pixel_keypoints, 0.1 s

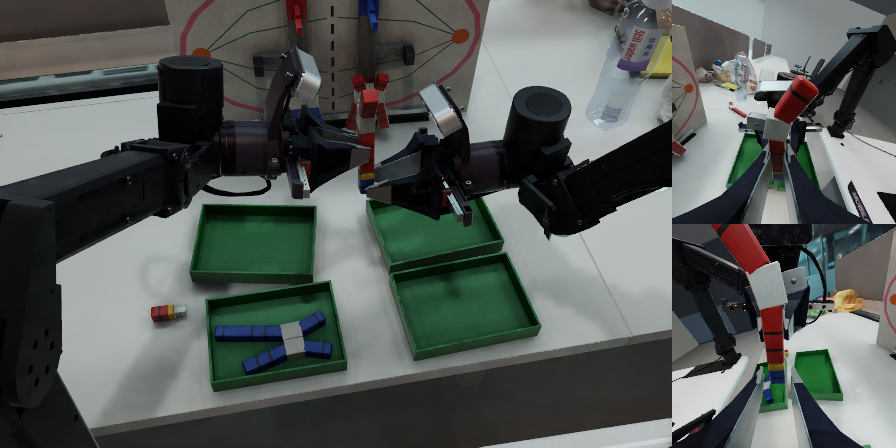R 44 -45 727, -98 15 -11, -18 -59 79, 28. L 26 -80 696, 98 -3 20, 17 60 -78, 16. Camera 715, 0 -61 -79

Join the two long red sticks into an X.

R682412505582442513574411521 L412390500526395509522382491
